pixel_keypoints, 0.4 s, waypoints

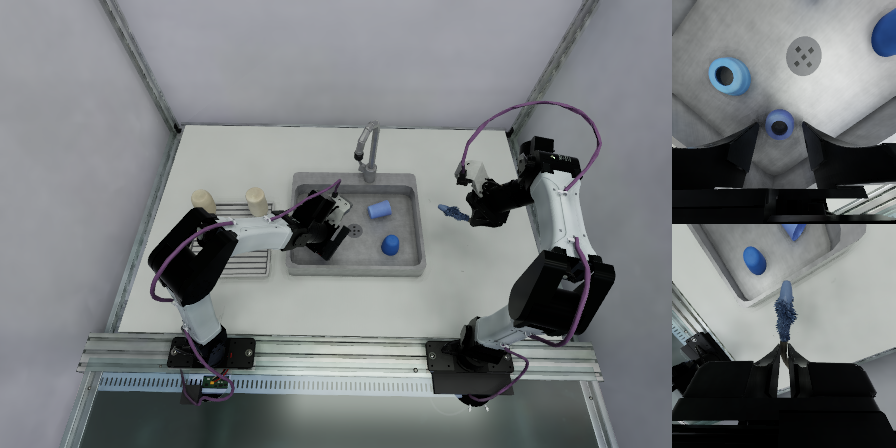R 330 -11 875, -48 21 85, 48 -75 46, 11. L -34 52 1015, 37 4 93, 75 57 -32, 69. Camera 931, 1 -50 -86

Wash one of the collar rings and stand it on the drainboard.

R682475500636498503638488497 L469527500500538501478513498
